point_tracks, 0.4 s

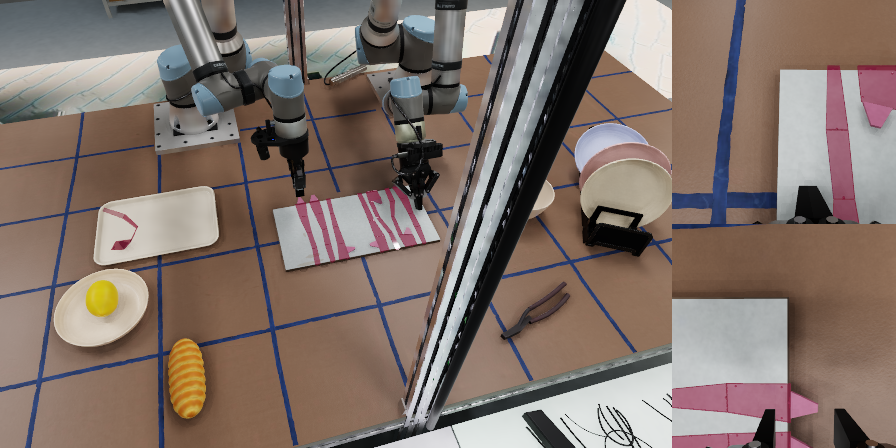R -99 -92 1244, 4 76 65, -24 -62 74, 36. L 219 -47 1242, 14 96 23, -97 19 -17, 0. Camera 918, 0 -67 -75
0: (294.2, 150.0, 1.166)
1: (300.5, 195.2, 1.223)
2: (296.6, 183.2, 1.265)
10: (414.0, 161.1, 1.213)
11: (415.2, 206.9, 1.240)
12: (422.3, 205.5, 1.243)

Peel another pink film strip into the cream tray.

0: (294.9, 153.3, 1.172)
1: (301.0, 198.2, 1.229)
2: (297.2, 186.1, 1.270)
10: (414.0, 161.0, 1.213)
11: (415.1, 206.8, 1.240)
12: (422.4, 205.4, 1.243)
